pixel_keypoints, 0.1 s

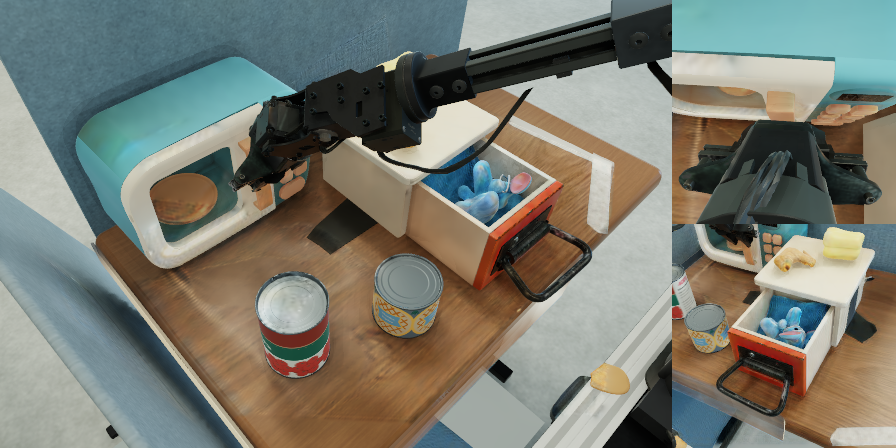R -70 -49 534, -41 27 87, 69 -53 49, 19. Camera 457, 0 -67 -75

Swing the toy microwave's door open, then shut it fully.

R475341518410439503449399520
